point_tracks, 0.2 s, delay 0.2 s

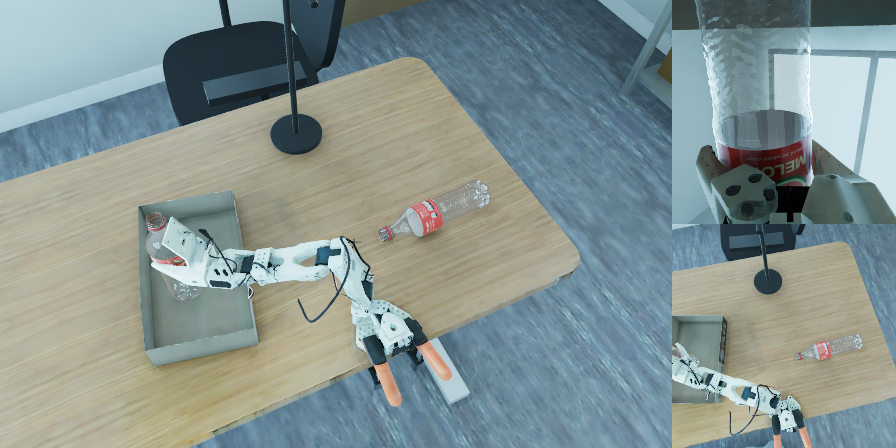R -294 54 997, -99 -8 9, -12 82 -56, 67. Camera 1008, 0 -57 -82
0: (231.1, 262.2, 0.986)
1: (168.5, 234.4, 1.021)
2: (153.9, 278.3, 0.972)

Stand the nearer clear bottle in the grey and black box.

0: (230.8, 263.7, 0.984)
1: (170.7, 228.1, 1.028)
2: (150.6, 288.4, 0.962)
